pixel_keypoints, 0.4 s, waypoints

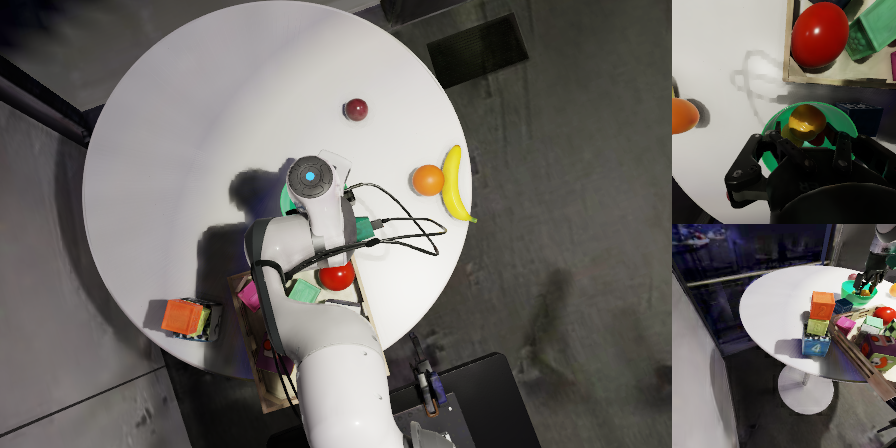R -29 -23 1107, 3 14 99, -94 35 -2, 75. Camera 1160, 0 -13 -99

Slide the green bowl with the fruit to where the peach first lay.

R489456450510462456472482454
